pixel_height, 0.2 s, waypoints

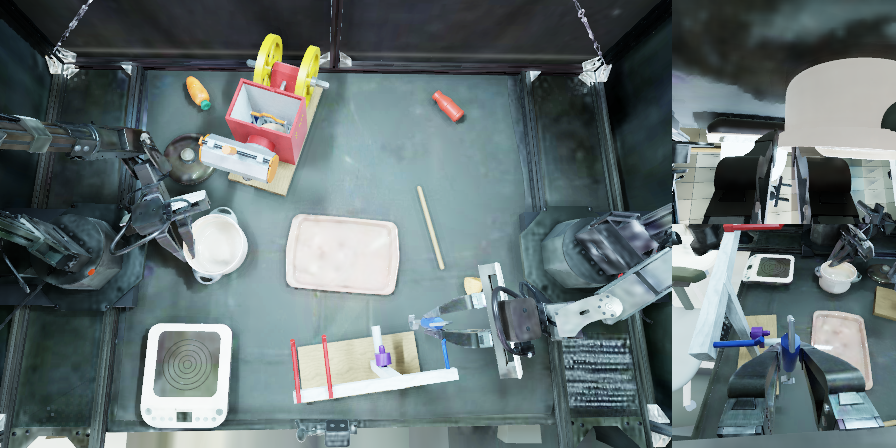R 164 630 -4, -88 46 -9, -11 -1 99, 15. L -250 797 121, 27 57 -78, 94 1 34, 7. Camera 850, 4 97 22, 100 -4 0

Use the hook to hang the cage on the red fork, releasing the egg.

R425297227501505499485 L188255053500500500493
